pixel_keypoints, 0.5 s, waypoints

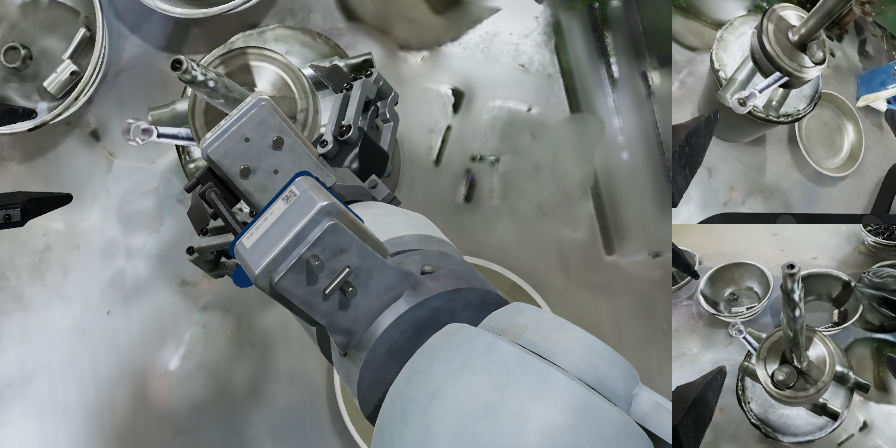R -51 -61 537, -38 -49 79, 71 -70 -9, 101. L -198 -49 598, 87 -14 48, 45 62 -64, 101. Camera 880, -21 -9 -97

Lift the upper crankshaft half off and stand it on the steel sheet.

R478495498342463499475255499 L089423496239479496200330497
